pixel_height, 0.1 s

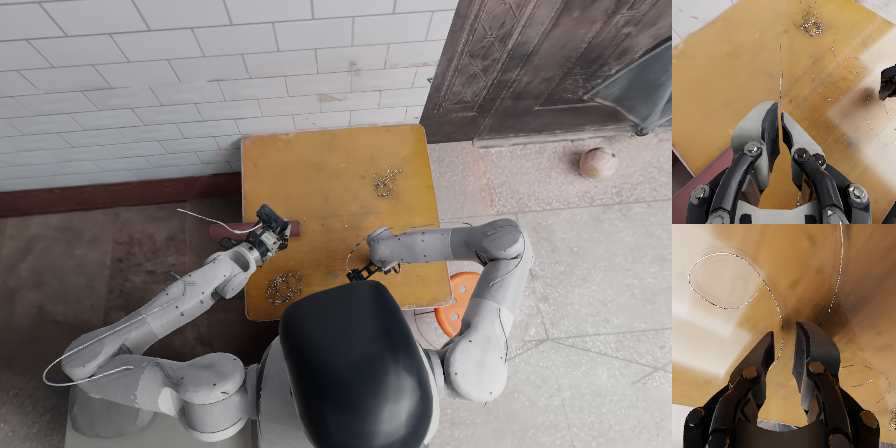R 125 1312 275, -1 100 1, -56 -1 83, 15. L -148 1097 344, 58 47 67, 75 0 -66, 1. Camera 1327, -1 95 30, 100 1 0

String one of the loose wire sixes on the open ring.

R378265011500500500501 L289226230500500500499
